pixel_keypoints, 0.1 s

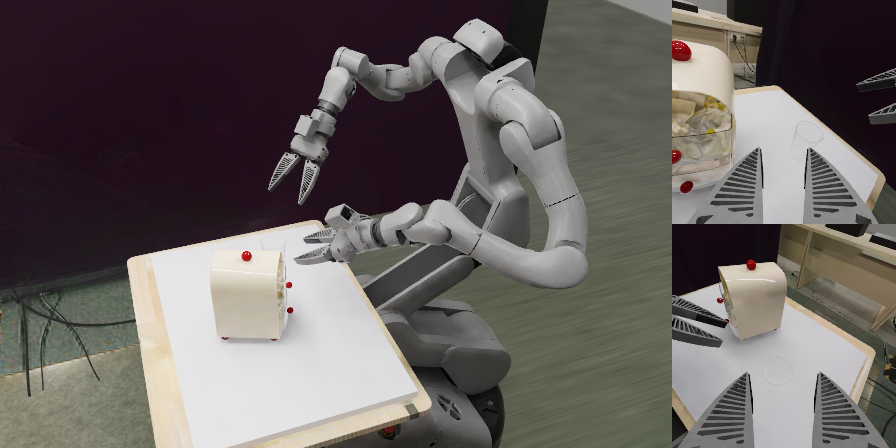R -133 -83 1734, -44 90 -5, -86 -40 33, 85. L -80 66 1624, -75 20 63, 32 -72 61, 58. Camera 1123, 0 -83 -56

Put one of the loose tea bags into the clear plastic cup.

R463397491463467496432450490 L513537489478533483471565489
